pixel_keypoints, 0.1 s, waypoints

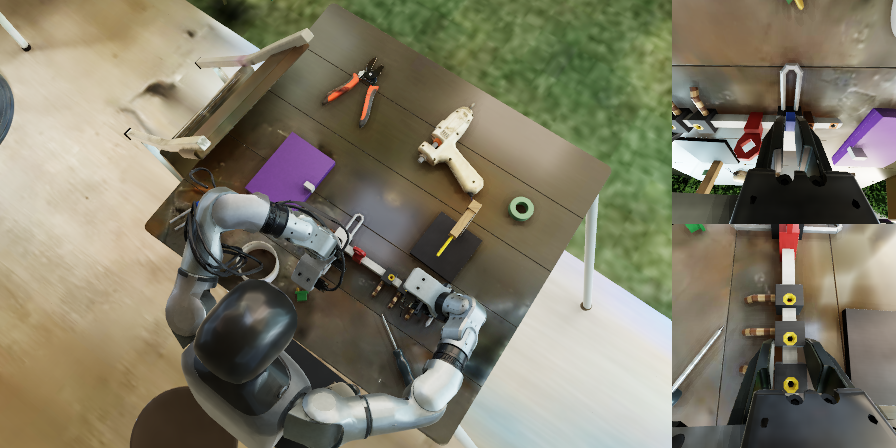R 158 143 1231, -52 -14 84, 58 -78 23, 30. L -11 59 1229, 10 15 98, -82 -55 17, 10. Camera 1237, -1 -29 -96

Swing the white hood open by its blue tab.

R612623501571608504577596498 L493518484494525485504535486
